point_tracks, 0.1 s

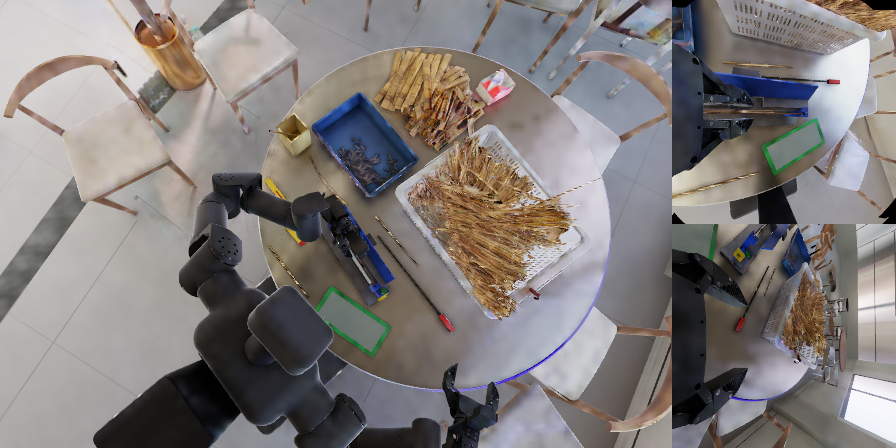R 411 428 1123, 38 -61 70, 89 45 -9, 108. L 59 92 1291, 24 54 81, -84 54 -11, 25. Camera 1450, 0 -20 -98
0: (470.0, 408.1, 1.039)
1: (455.8, 359.0, 1.129)
2: (495.8, 380.3, 1.117)
10: (345.4, 233.0, 1.194)
11: (347.8, 255.0, 1.289)
12: (358.8, 247.7, 1.294)

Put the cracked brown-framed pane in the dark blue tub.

10: (345.5, 233.3, 1.201)
11: (347.9, 255.1, 1.295)
12: (358.6, 248.1, 1.300)
